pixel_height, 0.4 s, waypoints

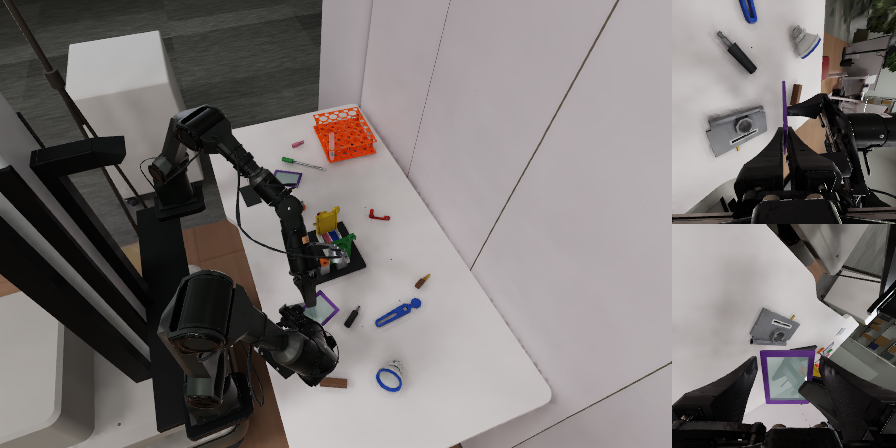R -68 872 403, -15 73 67, -67 -57 47, 79. L -57 847 449, 22 69 -69, 14 -72 -68, 4. Camera 959, 0 78 63, 100 0 0

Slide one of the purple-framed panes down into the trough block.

R306328099500499500501 L311301111500500500496
